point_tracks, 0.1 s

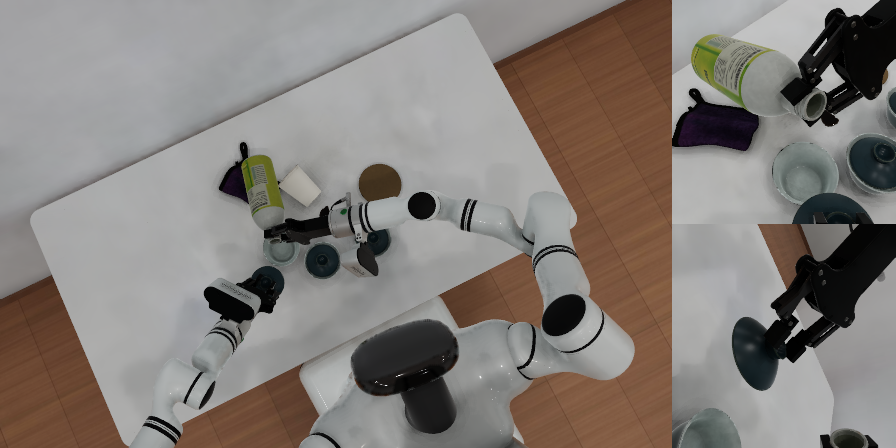R -127 25 1236, -90 18 39, -43 -31 -85, 25. L -150 126 1255, 27 -42 87, 90 43 -7, 26. Camera 1402, 0 -14 -99
0: (326.6, 225.7, 1.189)
1: (280.0, 239.5, 1.255)
2: (268.6, 233.0, 1.216)
10: (241.5, 315.5, 1.151)
11: (274.3, 288.7, 1.254)
12: (254.9, 279.2, 1.257)

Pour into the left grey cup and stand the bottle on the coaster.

0: (327.1, 222.3, 1.169)
1: (277.9, 238.5, 1.226)
2: (269.3, 231.0, 1.199)
10: (241.5, 315.5, 1.151)
11: (272.1, 287.5, 1.254)
12: (257.3, 280.2, 1.256)
